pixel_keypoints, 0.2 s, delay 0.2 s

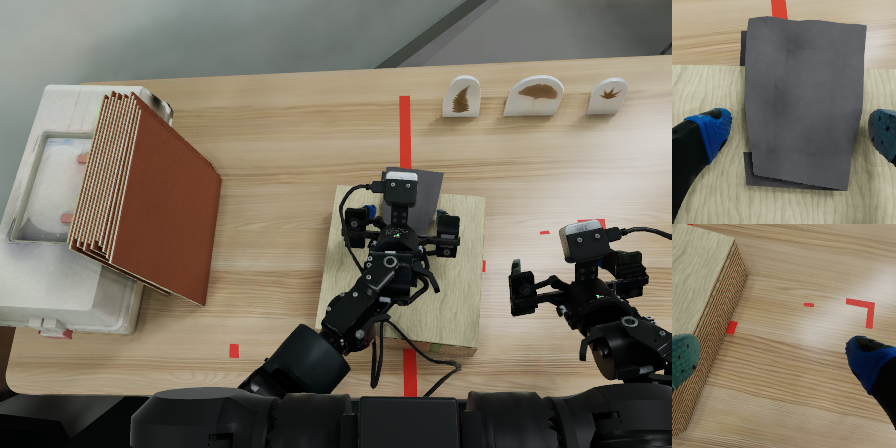R 298 47 803, -5 -43 90, 98 -19 -3, 94. L 107 -16 905, 19 -42 89, 98 8 -18, 94. Camera 928, -11 -37 -92

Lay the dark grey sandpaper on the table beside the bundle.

R756624500674564500760539500 L551538462600486463524466460
